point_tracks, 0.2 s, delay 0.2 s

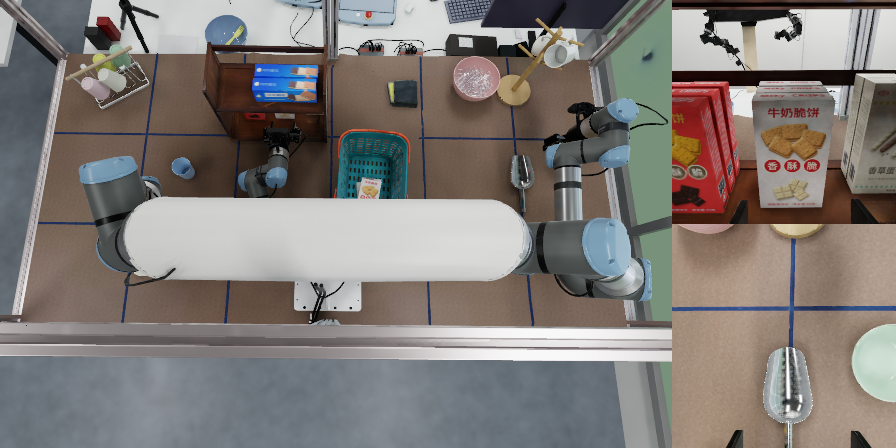R 807 -276 1477, -13 19 97, 99 3 13, 87. L -216 -416 1646, 2 -82 58, 100 2 1, 87. Camera 1611, 1 -22 -98
0: (577.9, 136.1, 1.360)
1: (541.0, 148.6, 1.470)
2: (567.7, 150.1, 1.484)
10: (280.8, 143.4, 1.577)
11: (296.6, 123.2, 1.646)
12: (270.5, 122.6, 1.645)

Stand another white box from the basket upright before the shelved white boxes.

10: (293.1, 147.9, 1.425)
11: (310.7, 140.3, 1.534)
12: (282.6, 137.7, 1.531)
